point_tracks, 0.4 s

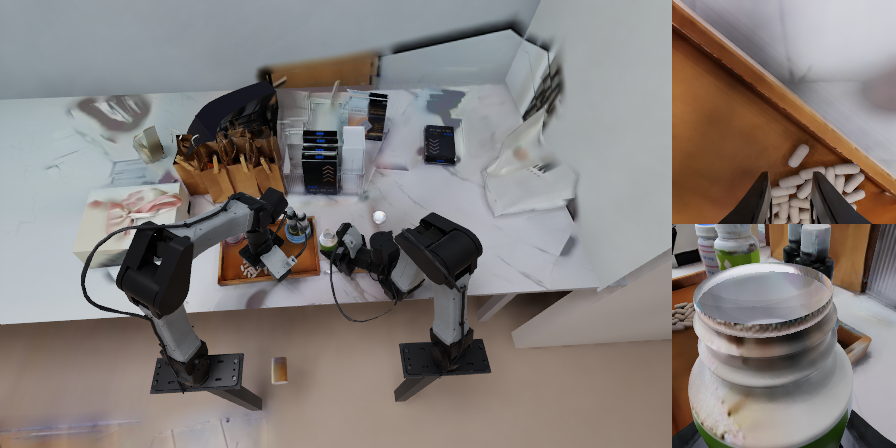R -18 61 977, -84 -27 47, 50 -72 47, 48. L -186 107 961, 0 57 82, -67 61 -42, 22. Camera 923, 0 -54 -84
0: (367.5, 259.9, 0.920)
1: (322.9, 255.4, 0.961)
2: (335.5, 236.9, 0.993)
10: (259.3, 239.7, 0.862)
11: (261.5, 268.4, 0.952)
12: (273.1, 258.4, 0.969)

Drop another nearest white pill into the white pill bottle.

0: (367.5, 259.9, 0.920)
1: (323.9, 253.9, 0.964)
2: (334.6, 238.3, 0.991)
10: (260.0, 241.6, 0.875)
11: (261.1, 267.1, 0.970)
12: (273.9, 258.5, 0.984)
